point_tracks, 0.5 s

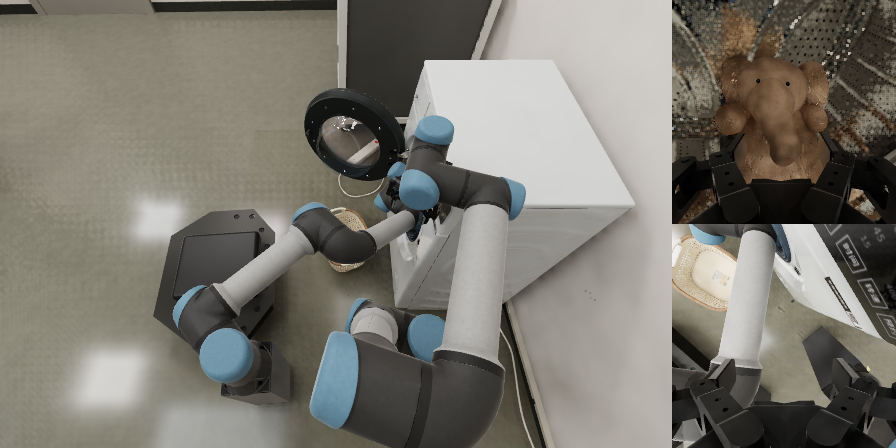R 202 -30 904, 0 56 83, 80 50 -34, 85. L 466 -53 1346, 81 54 24, -39 79 -47, 64. Camera 1503, -1 -53 -85
0: (418.2, 184.4, 0.805)
1: (392.8, 204.0, 0.922)
2: (426.1, 222.5, 0.887)
10: (428.0, 194.6, 1.317)
11: (447.2, 219.1, 1.326)
12: (451.9, 203.3, 1.365)

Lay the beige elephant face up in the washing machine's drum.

10: (429.6, 196.2, 1.325)
11: (448.5, 220.8, 1.333)
12: (453.2, 205.3, 1.373)
